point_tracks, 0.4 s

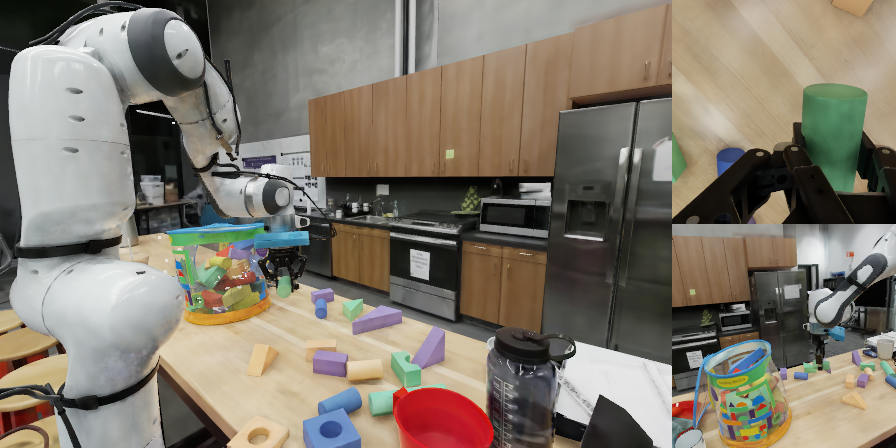R -143 182 917, 5 99 16, -100 7 -7, 37. Camera 452, -3 -99 -15
0: (281.8, 247.0, 0.898)
1: (295.3, 287.6, 0.919)
2: (275.1, 289.2, 0.915)

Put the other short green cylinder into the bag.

0: (259.0, 200.0, 0.938)
1: (265.3, 240.6, 0.957)
2: (258.4, 240.9, 0.956)
